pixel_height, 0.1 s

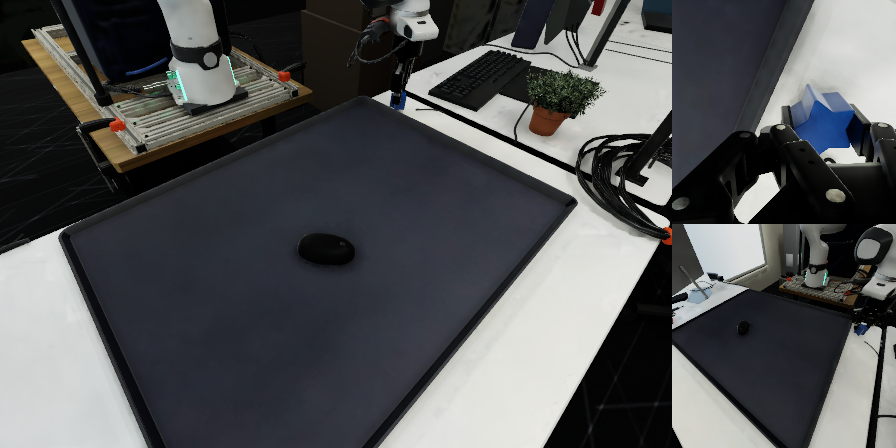R 186 431 904, 0 100 0, 38 0 93, 42. Camera 469, 2 72 69, 100 -3 0

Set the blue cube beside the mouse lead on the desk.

R400099031501501500460
